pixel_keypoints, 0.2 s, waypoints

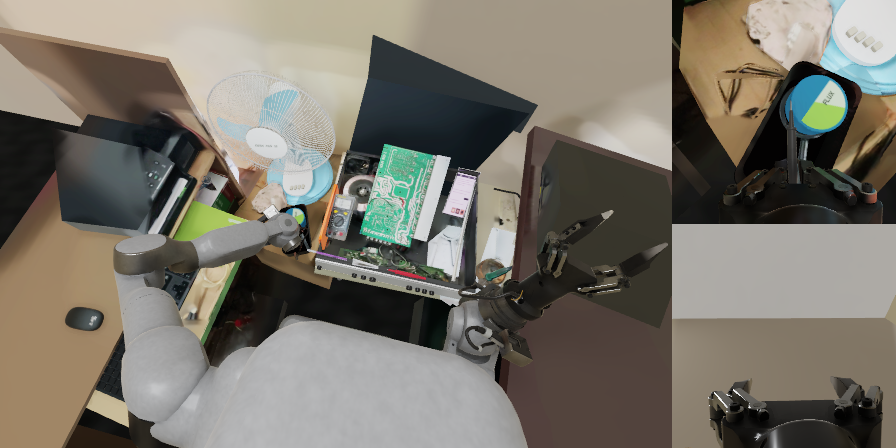R 382 9 435, 42 -63 -65, 88 46 12, 88. L -154 44 1245, -1 8 100, 79 -60 6, 11. Camera 1028, 0 -37 -93

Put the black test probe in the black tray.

R718584500 L454515507461516506457521506
